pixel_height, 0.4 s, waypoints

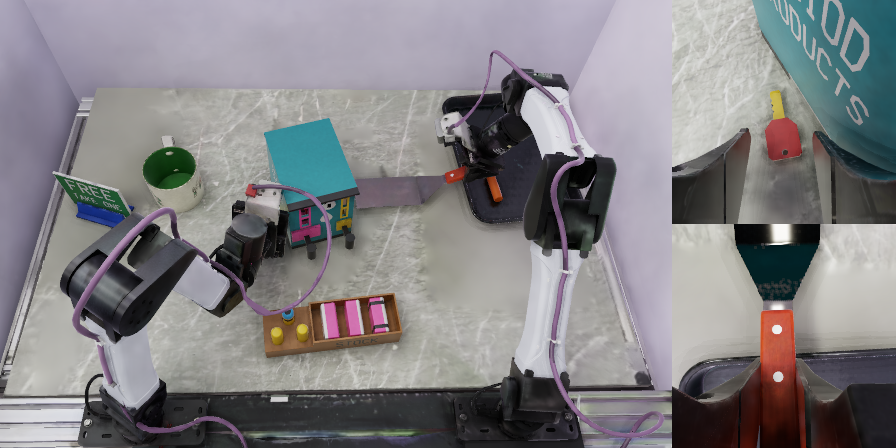R 287 902 646, -55 84 0, -10 -6 99, 23. L -111 936 542, 19 38 91, 98 1 -21, 46. Camera 975, 2 87 50, 100 -3 0

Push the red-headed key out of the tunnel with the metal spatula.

R483162108497524507477 L266223040500499499500
